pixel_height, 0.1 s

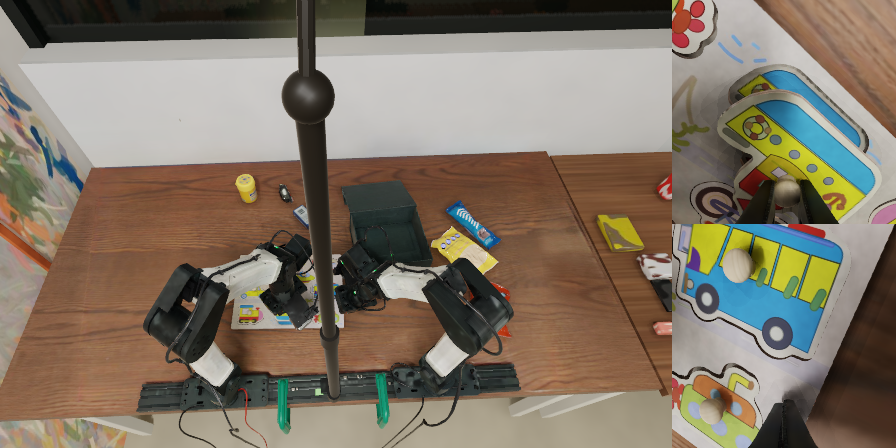R 18 978 406, -42 90 8, 86 38 33, 0. L -126 958 395, 0 100 -1, -74 0 -67, 12. Camera 997, 0 82 57, 100 0 0

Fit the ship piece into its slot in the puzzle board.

R345309013498499497500 L287307037500500500488
